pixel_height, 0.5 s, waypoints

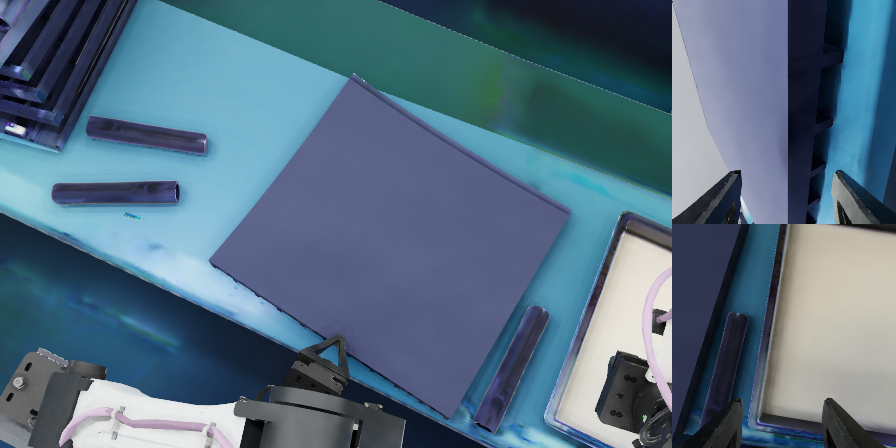R 322 756 97, 14 86 49, 96 1 -30, 41. L -7 914 139, 37 55 75, -31 83 -46, 46. Camera 959, 0 94 33, 100 0 0

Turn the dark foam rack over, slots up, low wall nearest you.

R636372203500500500501 L340344032499501501501
